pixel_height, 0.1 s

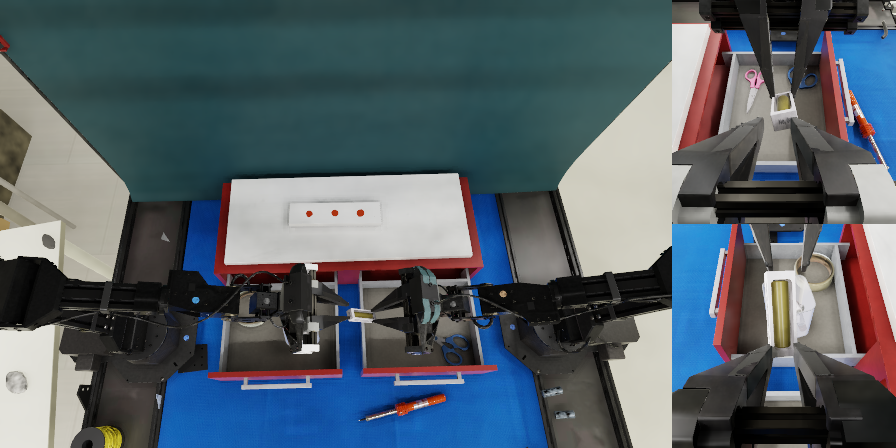R 74 773 157, -87 50 -1, -1 -1 100, 14. L 11 741 159, 90 44 3, 3 1 -100, 19. Camera 1012, 0 91 41, 100 0 0

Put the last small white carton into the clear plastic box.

R376315240500500500486 L344312270500501500513
